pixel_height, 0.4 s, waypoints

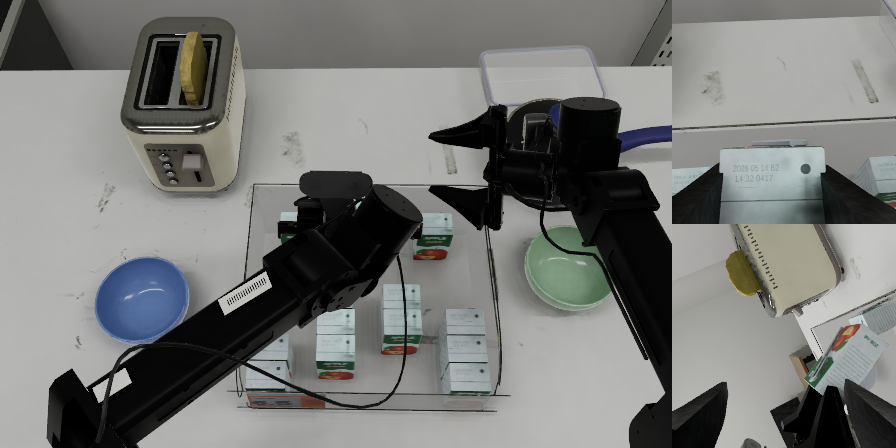R 121 663 469, -91 26 33, 10 90 -42, 74. L 11 706 434, 4 58 81, 100 1 -5, 50. Camera 898, -1 87 50, 100 1 0

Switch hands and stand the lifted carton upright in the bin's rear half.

R437163220491518475501 L346204183472497502489
